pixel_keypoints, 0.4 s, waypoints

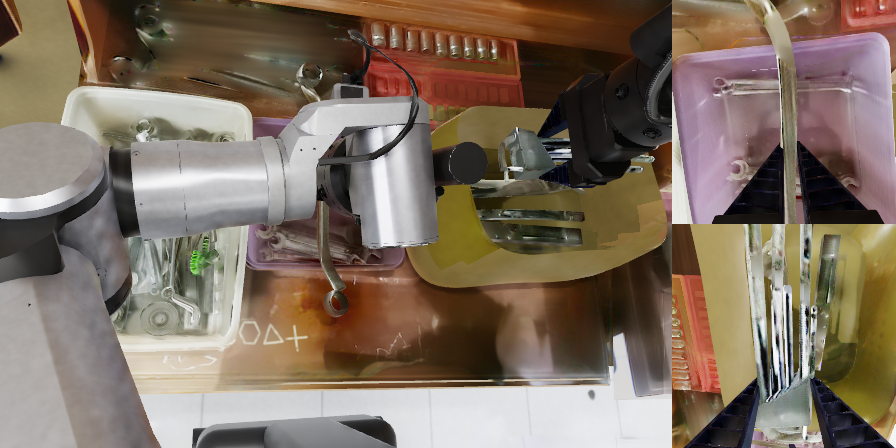R 270 -86 656, -13 17 98, 6 98 -17, 49. L -13 -56 703, -22 -8 97, 97 7 22, 15. Camera 717, 24 -26 -94

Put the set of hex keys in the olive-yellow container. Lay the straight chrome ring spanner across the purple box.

R730371599679396577681423589 L510443507508444509471439502
